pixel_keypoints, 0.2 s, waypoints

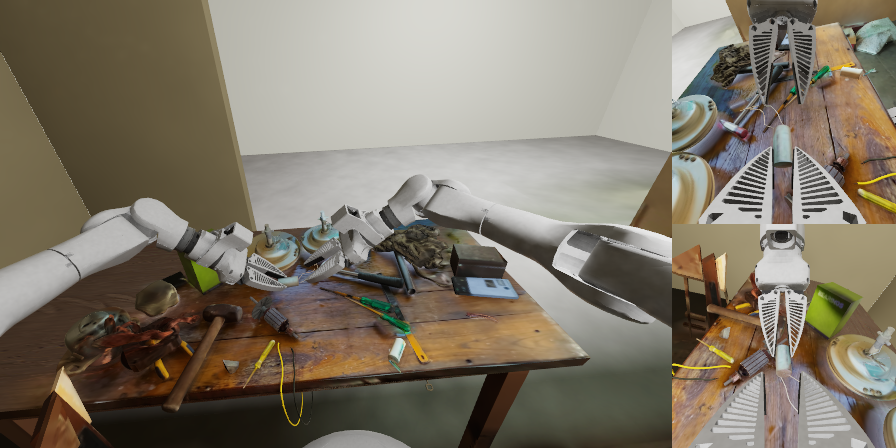R -66 123 713, -76 55 33, -15 -65 74, 44. L -149 154 724, 69 48 54, 13 65 -75, 25. Base. Camera 595, -4 -87 -49

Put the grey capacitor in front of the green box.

R510534500477586496474554504 L405559500445590513445581487 B500500500
